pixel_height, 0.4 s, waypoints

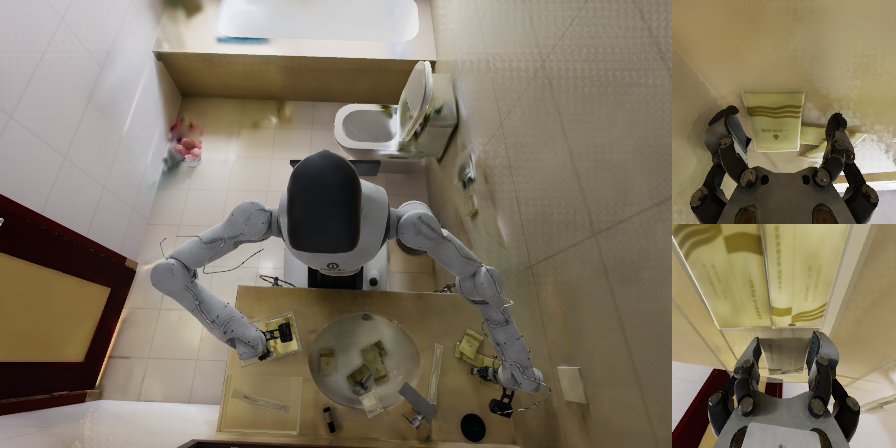R -275 1349 60, 3 100 1, 27 0 -96, 66. L 574 1363 -49, -1 100 -4, -96 0 27, 108. Camera 1372, 0 92 39, 100 0 0

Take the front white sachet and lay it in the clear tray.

R265345019501500500483 L487376005500500500502
